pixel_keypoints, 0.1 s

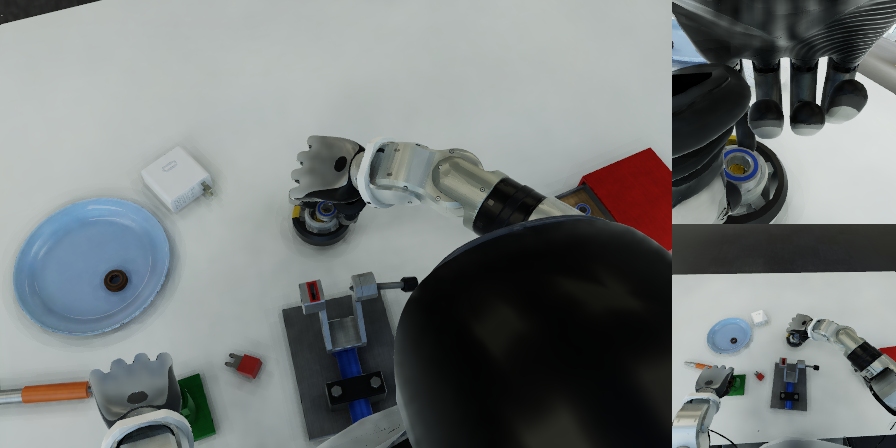R -9 -17 792, 3 46 89, 90 38 -22, 25, tips -5 -72 135, -6 -110 134, 5 -76 88, 19 -80 85, 30 -85 75. L -168 178 675, 0 50 87, -36 -81 47, 23, tips -2 78 134, -4 114 134, 7 79 84, 22 81 85, 36 82 77. Camera 714, 0 -50 -86

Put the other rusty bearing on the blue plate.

R483389492479469490494478497t500500500i500499500l500500500 L299712500328757492332785508r500500500
